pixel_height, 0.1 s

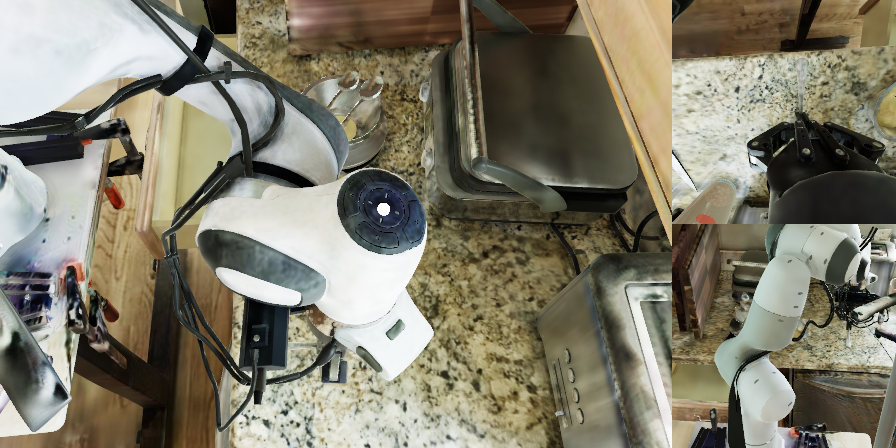R -7 678 183, -14 99 -2, 1 2 100, 7. Camera 755, 1 89 46, 100 -1 0

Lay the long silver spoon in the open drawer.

R304298100497486503493
